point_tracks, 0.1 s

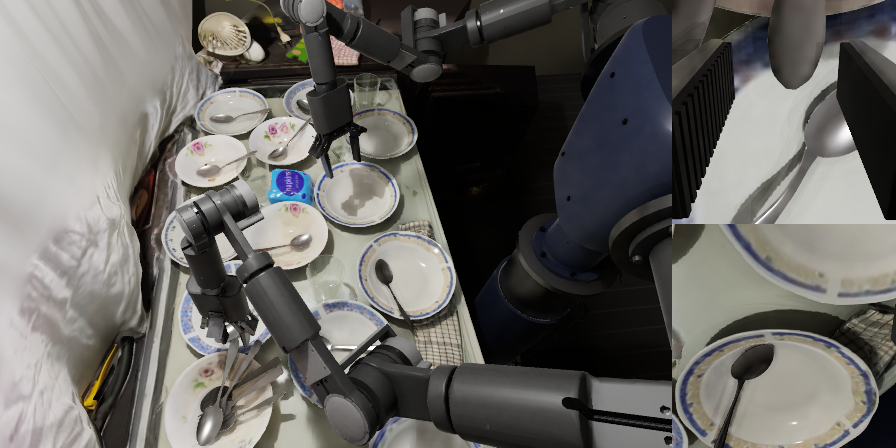R 18 -129 893, 18 73 66, 79 -51 34, 72. L -200 228 775, -1 68 74, -99 -11 8, 36. Camera 850, 0 -57 -82
0: (333.9, 120.7, 0.813)
1: (327.8, 177.3, 0.877)
2: (359.1, 158.9, 0.908)
10: (223.2, 307.0, 0.686)
11: (221.7, 336.5, 0.777)
12: (249.2, 340.2, 0.772)

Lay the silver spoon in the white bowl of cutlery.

0: (333.9, 120.7, 0.813)
1: (327.3, 177.6, 0.876)
2: (359.7, 158.6, 0.909)
10: (221.2, 303.6, 0.676)
11: (219.4, 333.5, 0.767)
12: (248.1, 337.5, 0.762)
